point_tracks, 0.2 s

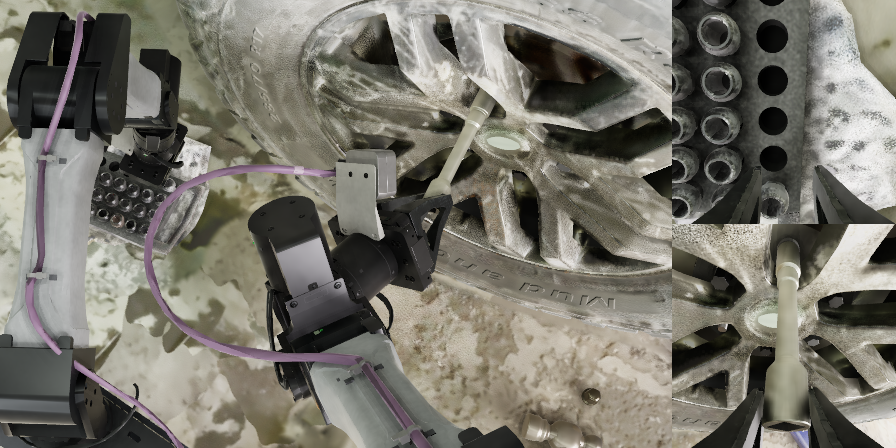R 94 -19 744, 67 -54 51, 65 11 -75, 21. L -286 -89 1188, -23 26 94, 35 -88 33, 26. Camera 1138, 0 -36 -93
0: (350.6, 275.4, 0.683)
1: (415.9, 203.2, 0.759)
2: (447.5, 207.0, 0.728)
10: (154.1, 139.9, 1.075)
11: (159.6, 155.1, 1.195)
12: (147.2, 179.9, 1.180)

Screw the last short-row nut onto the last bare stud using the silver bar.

0: (365.3, 266.4, 0.658)
1: (419.3, 190.5, 0.739)
2: (437.8, 195.4, 0.729)
10: (154.1, 140.0, 1.075)
11: (159.6, 155.2, 1.195)
12: (147.2, 179.8, 1.180)
